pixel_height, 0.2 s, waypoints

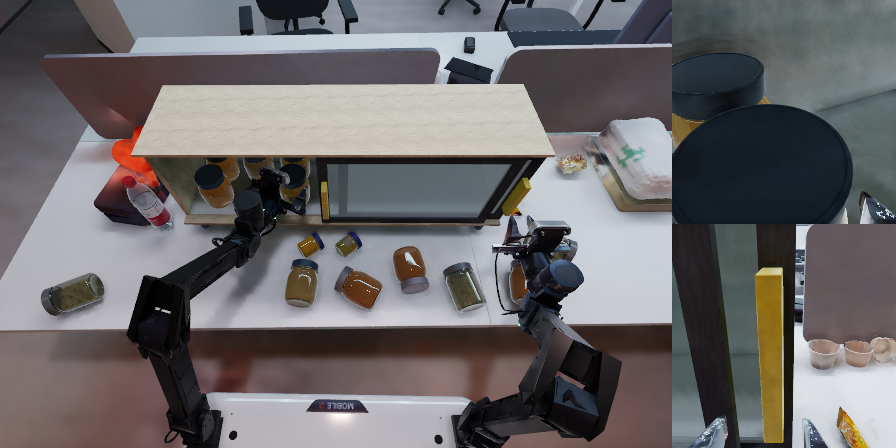R 439 679 424, 1 -1 100, 100 0 -1, 37. L -135 702 562, 42 18 89, 90 2 -43, 88. Camera 891, -1 85 52, 100 1 0

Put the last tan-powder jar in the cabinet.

R521221212500500500499 L285199171488499503501
